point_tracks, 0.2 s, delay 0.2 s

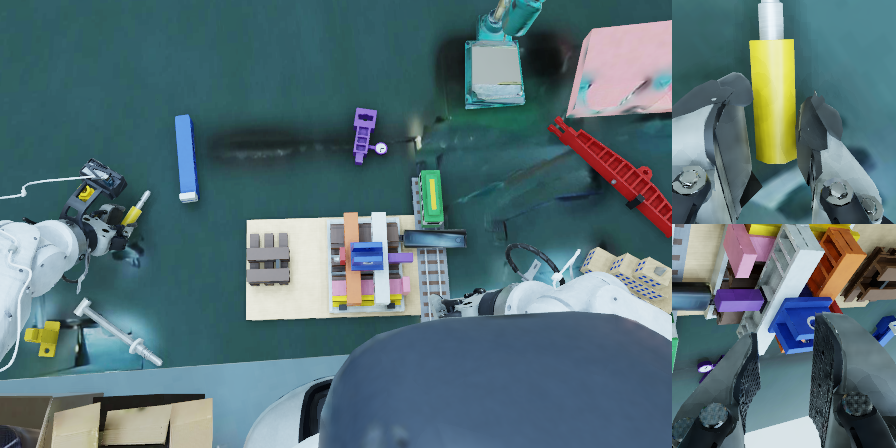R 157 127 858, -43 11 89, -84 30 -45, 22. L -383 0 1057, 25 -20 95, 87 48 -13, 18. Camera 1050, 0 -26 -97
0: (499.0, 312.0, 0.751)
1: (454.0, 305.2, 0.867)
2: (432.2, 315.7, 0.849)
10: (80.0, 239.0, 0.944)
11: (132.9, 229.2, 1.055)
12: (115.9, 219.3, 1.060)

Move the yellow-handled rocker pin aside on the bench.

0: (499.1, 312.1, 0.751)
1: (454.1, 305.0, 0.867)
2: (432.1, 315.7, 0.848)
10: (82.9, 240.8, 0.953)
11: (131.1, 228.7, 1.066)
12: (122.1, 223.5, 1.068)
